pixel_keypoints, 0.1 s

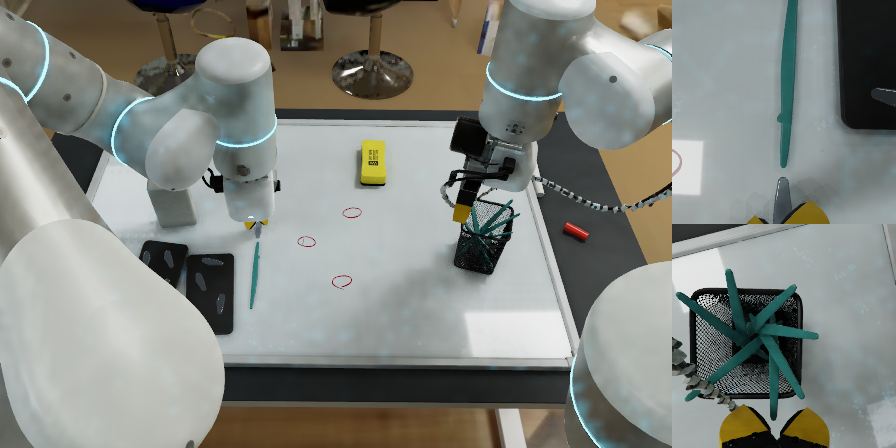R 207 -14 937, -1 65 76, -28 73 -62, 17. L -146 5 1056, -1 64 77, -100 0 -2, 7. Camera 836, 1 -64 -77

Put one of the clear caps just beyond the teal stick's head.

R637408501625477499623498502 L416438500417504500429504500
